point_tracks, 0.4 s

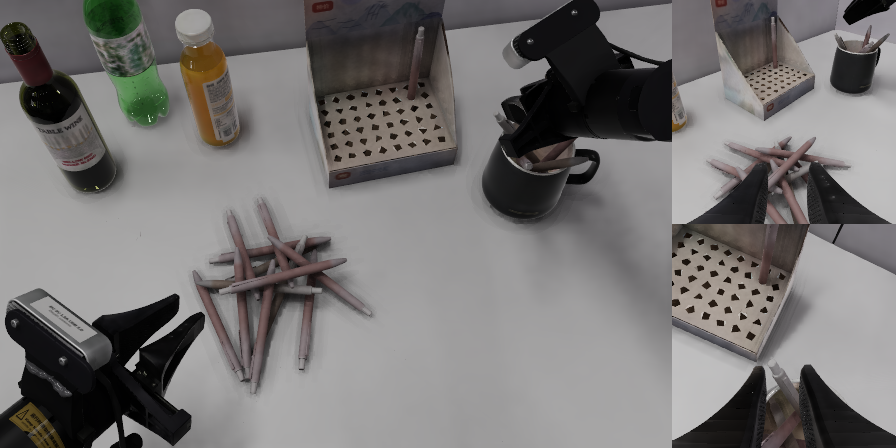R 189 -123 686, -34 -17 93, 80 -57 18, 17. L -132 79 566, 56 -51 65, 81 51 -30, 21. Camera 697, 0 -50 -87
0: (606.4, 103.7, 0.574)
1: (508.7, 112.8, 0.682)
2: (536.4, 92.9, 0.689)
10: (58.9, 419.0, 0.487)
11: (196.6, 333.0, 0.559)
12: (160.3, 305.7, 0.572)

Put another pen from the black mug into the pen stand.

0: (618.9, 111.3, 0.577)
1: (520.9, 135.3, 0.686)
2: (544.6, 113.4, 0.694)
10: (59.0, 419.0, 0.487)
11: (196.7, 333.0, 0.559)
12: (160.7, 305.7, 0.571)
